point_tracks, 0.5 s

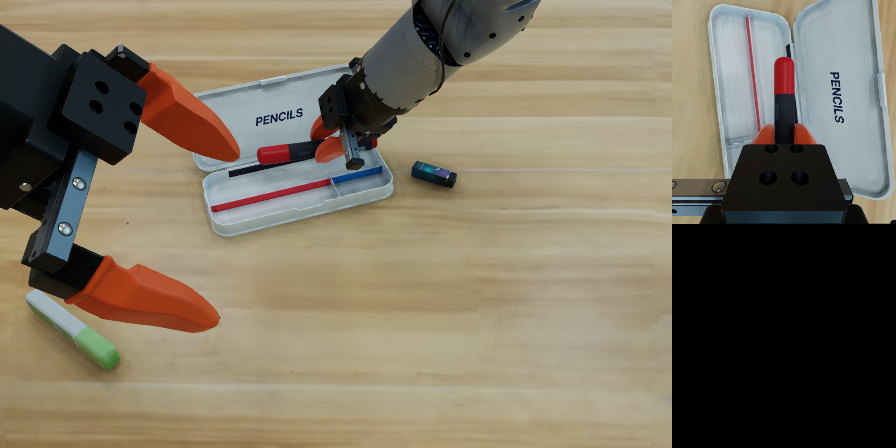R -17 -85 684, -50 35 79, -19 -94 30, 18. L -61 -1 306, 67 43 61, 2 -82 57, 91. Camera 488, -2 -70 -72
0: (383.0, 87.2, 0.590)
1: (323.7, 161.3, 0.679)
2: (317.3, 129.7, 0.690)
10: (-49.0, 81.4, 0.234)
11: (222.5, 136.9, 0.338)
12: (192.7, 327.8, 0.275)

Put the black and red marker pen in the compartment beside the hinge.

0: (352.5, 89.5, 0.600)
1: (295.0, 153.5, 0.691)
2: (290.1, 136.8, 0.696)
